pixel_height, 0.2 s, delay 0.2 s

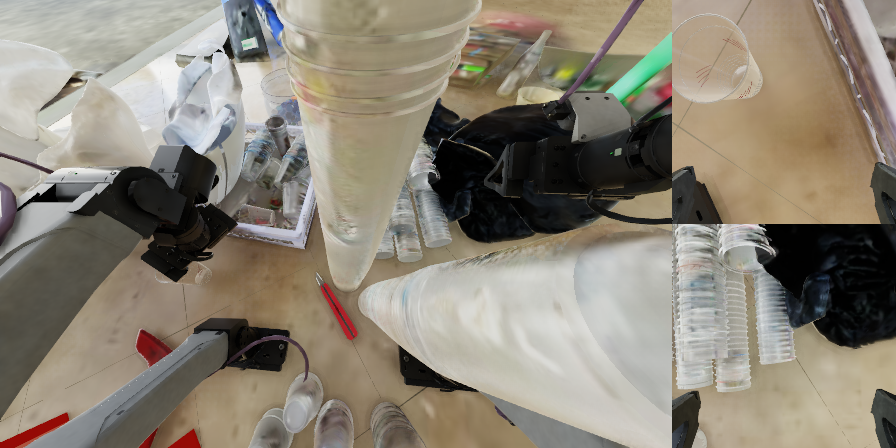R 288 243 201, 5 87 49, 100 -1 -8, 90. L -306 367 151, -45 88 14, 50 11 86, 90. Camera 557, -4 88 47, 100 4 0

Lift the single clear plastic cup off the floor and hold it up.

L189263154522452525500
